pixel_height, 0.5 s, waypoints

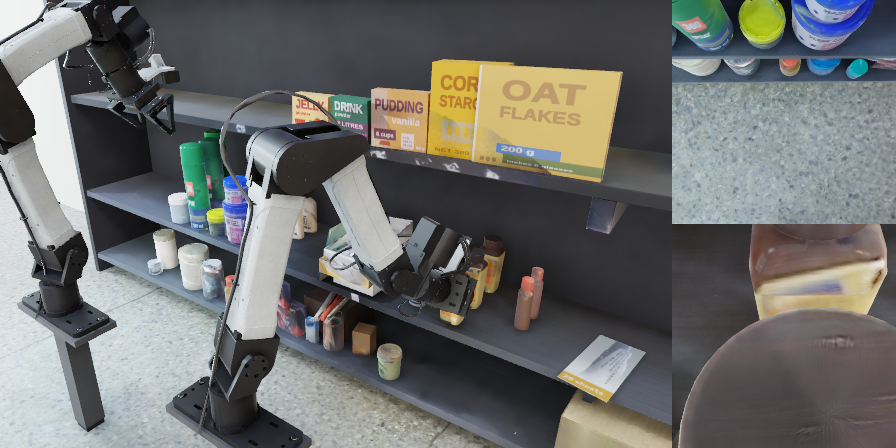R 216 504 850, 51 50 70, 81 0 -59, 68. L -377 254 1096, 29 89 36, 80 -2 -60, 98. Camera 565, 0 40 92, 100 0 0

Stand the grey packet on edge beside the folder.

R445306077491499489482 L155125311
